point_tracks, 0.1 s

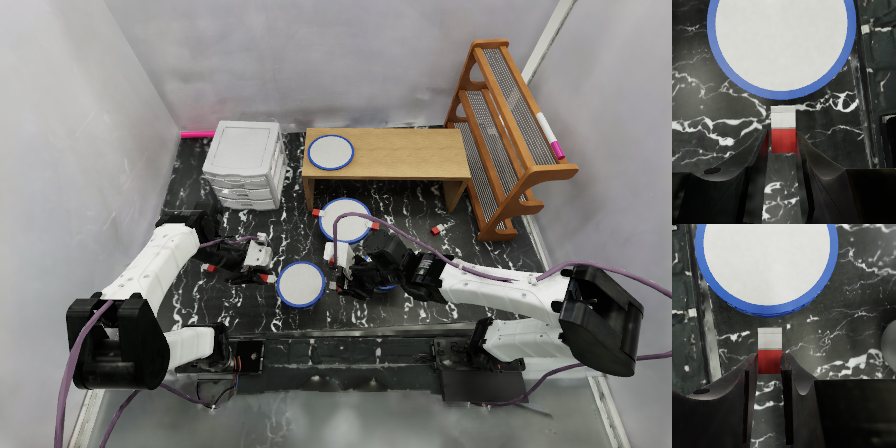R 11 147 769, -79 22 58, 13 -85 50, 18. L -174 128 779, 75 42 52, -12 85 -51, 18. Camera 846, -2 -51 -86
0: (385.1, 280.2, 0.699)
1: (339.7, 294.1, 0.759)
2: (341.6, 278.8, 0.778)
10: (216.1, 259.4, 0.717)
11: (261.3, 285.1, 0.769)
12: (265.0, 270.4, 0.788)

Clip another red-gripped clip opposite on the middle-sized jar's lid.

0: (379.6, 279.8, 0.699)
1: (334.6, 290.0, 0.762)
2: (335.7, 281.9, 0.772)
10: (219.1, 260.1, 0.717)
11: (265.2, 281.3, 0.775)
12: (267.1, 273.2, 0.785)
